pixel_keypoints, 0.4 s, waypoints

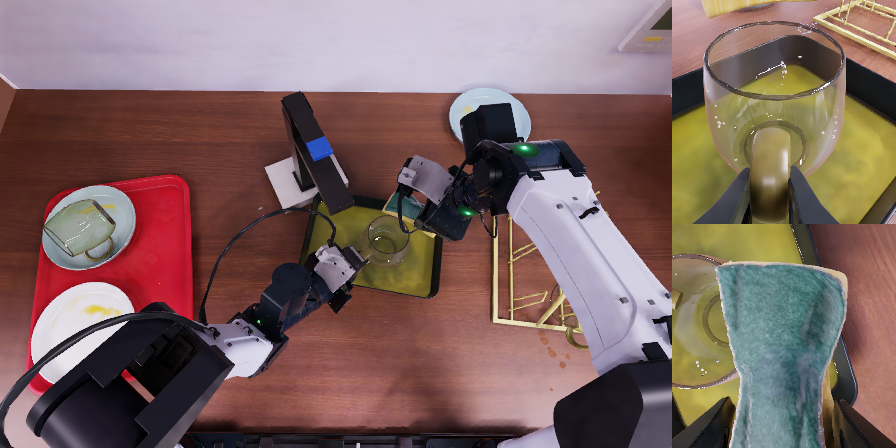R 158 -17 621, -28 18 94, 49 -82 30, 45. L 43 68 661, 74 -41 53, 62 73 -29, 17. Camera 707, 0 -36 -93

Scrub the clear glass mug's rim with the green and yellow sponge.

R628469539584502541588488520 L473604500526561504520548497
